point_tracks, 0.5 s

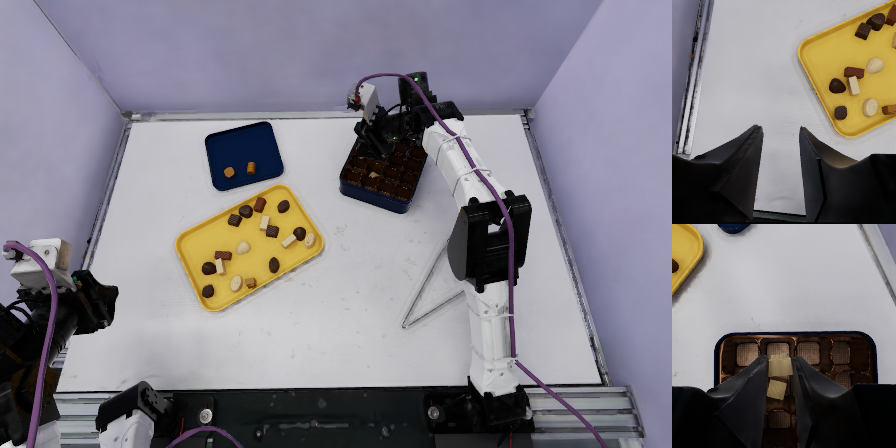R 59 -181 852, -73 -2 69, 38 -84 38, 20. L -394 111 611, -8 -52 85, 99 -9 3, 30. Camera 803, -1 -44 -90
0: (404.9, 139.8, 0.770)
1: (358.0, 153.5, 0.845)
2: (364.1, 140.4, 0.860)
10: (60.8, 347.7, 0.509)
11: (116.6, 288.5, 0.612)
12: (86.0, 291.5, 0.610)

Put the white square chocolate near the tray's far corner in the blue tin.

0: (403.0, 141.9, 0.777)
1: (357.1, 155.3, 0.852)
2: (362.2, 144.1, 0.866)
10: (60.9, 347.7, 0.509)
11: (116.7, 288.6, 0.612)
12: (86.0, 291.6, 0.610)
